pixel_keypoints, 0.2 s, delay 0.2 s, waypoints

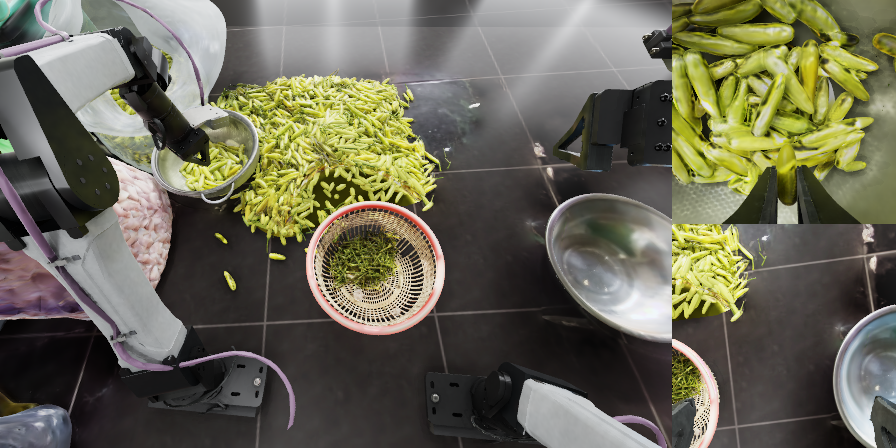R 299 -81 299, 5 -4 100, 100 6 -5, 90. L -295 -142 608, 12 39 91, 77 54 -33, 9. Camera 562, -4 -44 -90

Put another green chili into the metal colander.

R899329499 L341347560377405555370398549
